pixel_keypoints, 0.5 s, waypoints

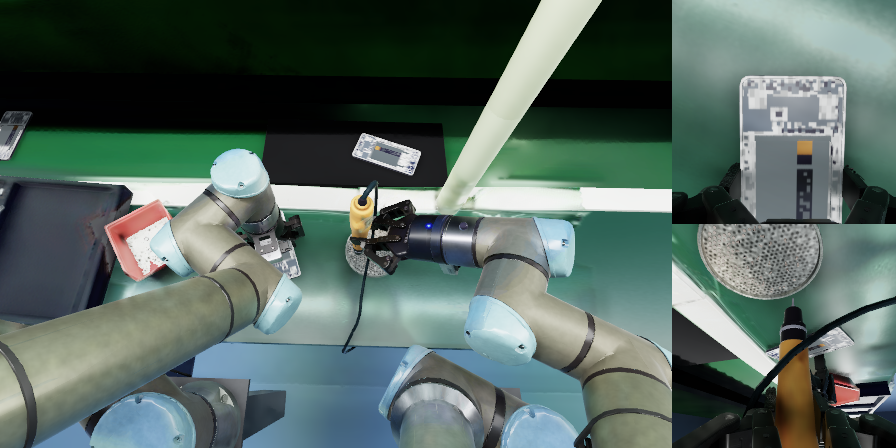R 45 17 644, -77 -4 64, -37 84 -39, 31. L -137 53 786, 1 41 91, -95 29 -12, 80. Camera 783, -1 -42 -91

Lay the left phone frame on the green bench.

R584520500526507491523520510 L429504505416547504463525505
